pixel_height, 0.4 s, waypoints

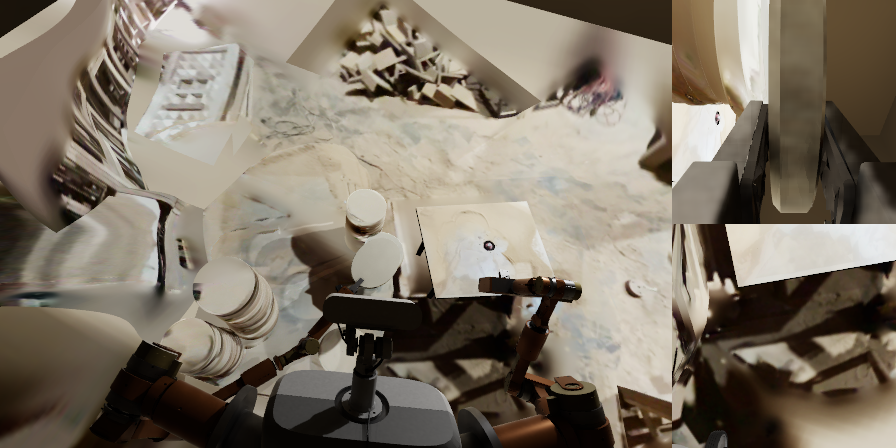R 547 1155 426, 1 95 32, 100 2 -10, 84. L 115 1255 478, 65 0 76, 1 -100 -1, 14. Camera 1495, 2 87 50, 100 -2 0

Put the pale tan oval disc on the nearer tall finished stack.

R495288341500500500500 L370270244499491499486
